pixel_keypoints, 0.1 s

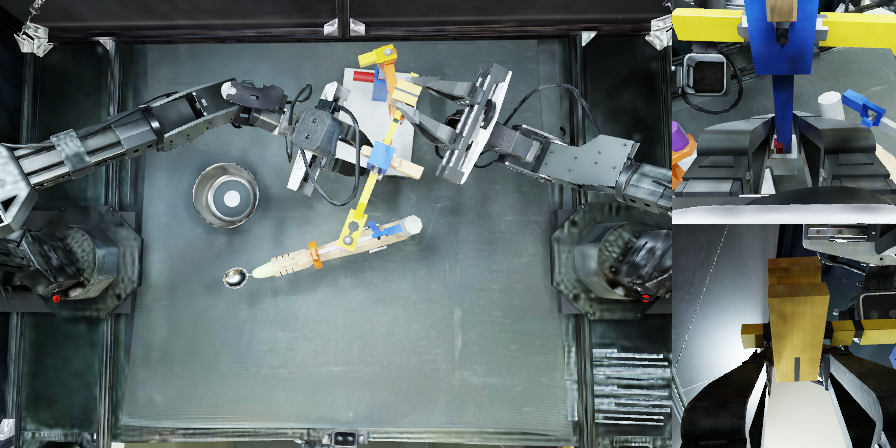R 90 -158 564, -91 -35 -21, -37 92 10, 24. L 56 -84 657, 88 34 34, -37 93 4, 11. Camera 855, -2 -8 -100

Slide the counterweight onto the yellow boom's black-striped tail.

R653370513575300519569323512 L463361500537423500542403500
